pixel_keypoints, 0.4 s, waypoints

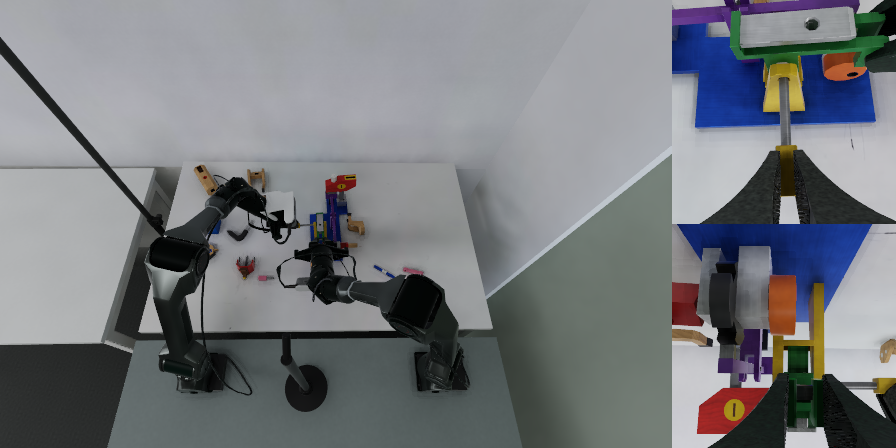R -44 49 991, -7 -42 90, -100 4 -5, 22. L -127 1 1018, 57 36 73, 8 87 -49, 11. Camera 980, 1 -50 -87

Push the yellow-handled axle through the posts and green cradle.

R486558500488525499482526500 L430476500460505503459496498
